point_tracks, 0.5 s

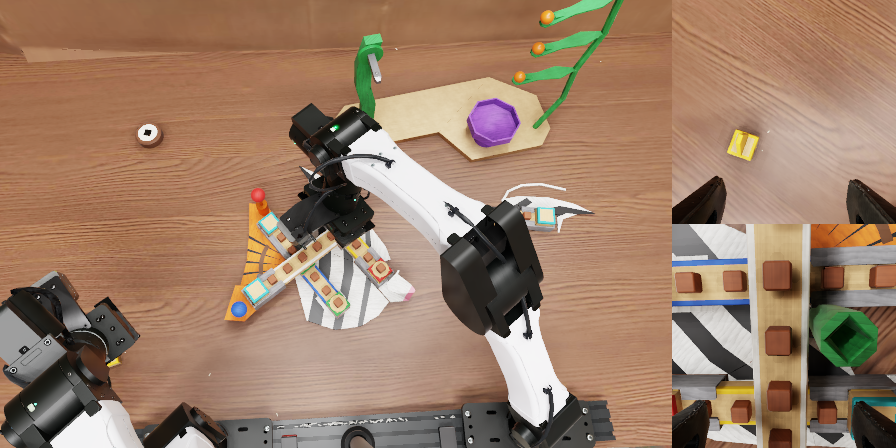R -8 8 849, -14 50 86, -62 -71 32, 70. L -336 147 696, -30 -7 95, 79 -58 21, 60. Camera 888, 0 -34 -94
0: (341.8, 189.2, 0.746)
1: (348.1, 248.0, 0.834)
2: (315.2, 210.0, 0.863)
10: (78.7, 357.2, 0.582)
11: (119.7, 311.6, 0.704)
12: (68.9, 347.4, 0.688)

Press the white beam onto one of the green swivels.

0: (343.3, 186.5, 0.728)
1: (348.2, 245.4, 0.819)
2: (314.4, 205.9, 0.845)
10: (78.9, 357.2, 0.582)
11: (119.8, 311.8, 0.705)
12: (69.1, 347.6, 0.688)
